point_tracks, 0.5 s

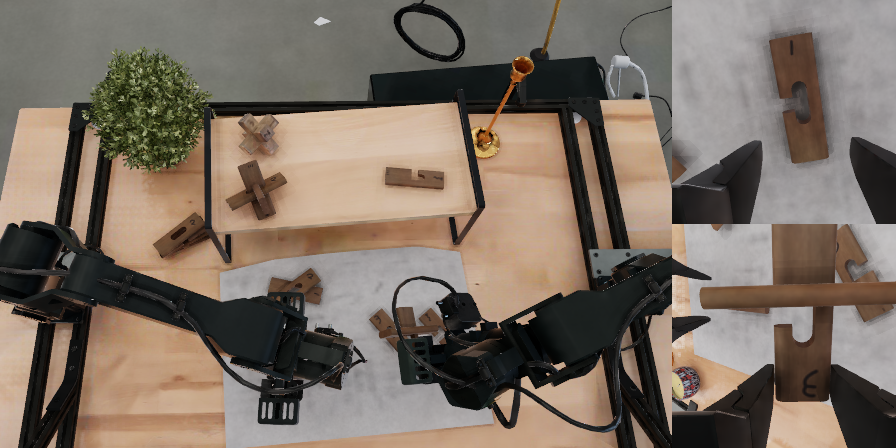R 115 193 776, -56 26 79, 82 6 56, 28. L -70 211 845, 9 35 93, -4 94 -35, 45. Camera 926, 1 -35 -94
0: (484.1, 355.8, 0.681)
1: (405.2, 363.3, 0.762)
2: (430.7, 360.6, 0.789)
10: (274.8, 351.5, 0.734)
11: (288.7, 384.8, 0.834)
12: (291.7, 341.0, 0.857)

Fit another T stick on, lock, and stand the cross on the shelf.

0: (488.8, 363.8, 0.680)
1: (414.4, 364.6, 0.769)
2: (424.8, 364.9, 0.780)
10: (281.4, 356.9, 0.739)
11: (289.6, 388.5, 0.841)
12: (287.6, 344.3, 0.863)
